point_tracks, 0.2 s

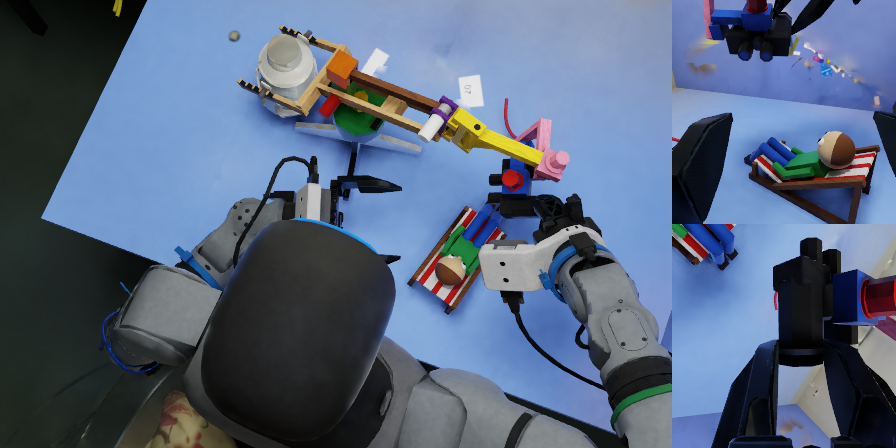R 230 -14 841, -7 -47 88, -27 -84 -47, 24. L 66 -1 899, 99 0 -16, -4 97 -23, 79. Camera 1008, 0 -22 -98
0: (583.0, 267.5, 0.735)
1: (547.4, 227.9, 0.851)
2: (541.7, 194.2, 0.831)
10: (292.2, 222.8, 0.919)
11: (390.6, 264.2, 0.888)
12: (392.5, 182.5, 0.910)

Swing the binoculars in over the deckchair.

0: (585.4, 262.8, 0.725)
1: (546.3, 214.7, 0.836)
2: (541.9, 199.6, 0.826)
10: (292.3, 222.6, 0.919)
11: (390.8, 264.4, 0.887)
12: (392.6, 182.0, 0.910)
